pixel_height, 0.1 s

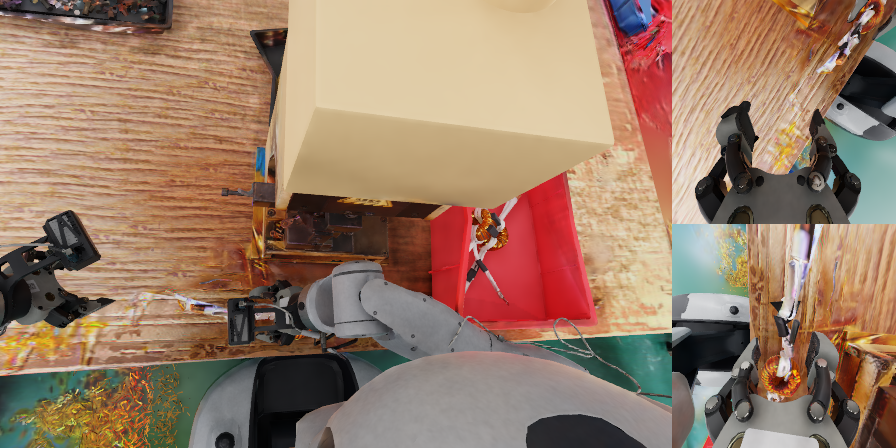R 40 809 53, -53 85 -5, -9 0 100, 65. L -213 703 96, 48 81 34, 58 -1 -82, 74. Camera 880, 21 94 27, 98 -22 0

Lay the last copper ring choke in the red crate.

R260317062500499500499 L092279177500500500501
